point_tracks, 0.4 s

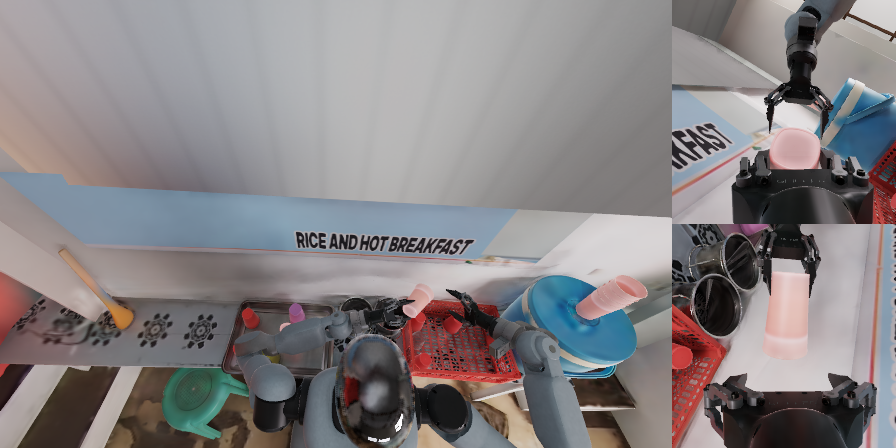R 421 290 962, -51 -23 83, -26 -88 -40, 101. L 297 319 963, 96 -26 -9, 28 91 29, 59. Camera 1312, 3 -65 -76
0: (477.7, 317.4, 0.862)
1: (448.2, 312.1, 0.986)
2: (445.7, 288.1, 0.937)
10: (383.3, 315.1, 0.974)
11: (416.1, 316.2, 0.974)
12: (412.2, 299.3, 0.951)

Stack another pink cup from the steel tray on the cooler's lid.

0: (473.6, 316.0, 0.875)
1: (443.7, 311.6, 0.997)
2: (442.1, 287.2, 0.948)
10: (387.8, 314.9, 0.974)
11: (419.7, 311.9, 0.966)
12: (417.9, 303.9, 0.955)
